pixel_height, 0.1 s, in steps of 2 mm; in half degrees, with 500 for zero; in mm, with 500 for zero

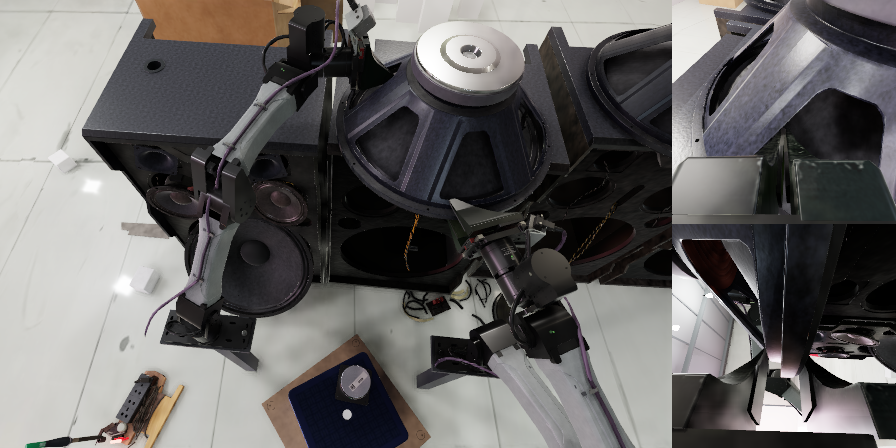R 235 582 354, -30 -2 95, -1 100 1, 31. L 125 531 656, 99 3 11, 11 -8 -99, 0. Camera 1451, 2 88 48, 100 -2 0

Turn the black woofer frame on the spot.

R446219437500480500539 L393074460506494498500
